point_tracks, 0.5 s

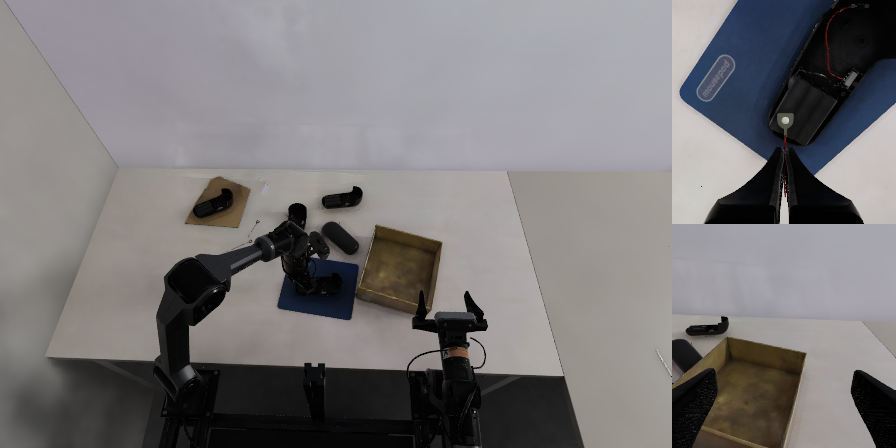R 256 173 902, 3 -73 68, 100 2 -3, 100. L -109 150 1065, -3 55 83, 52 72 -46, 1. Camera 1053, 2 -54 -84
0: (453.4, 345.2, 0.821)
1: (418.9, 296.5, 0.904)
2: (469.9, 297.7, 0.901)
10: (294.2, 257.0, 0.965)
11: (298.6, 280.5, 1.060)
12: (295.1, 274.7, 1.069)

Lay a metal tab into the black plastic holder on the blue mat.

10: (325.4, 257.3, 0.964)
11: (325.6, 280.7, 1.059)
12: (325.5, 274.1, 1.070)
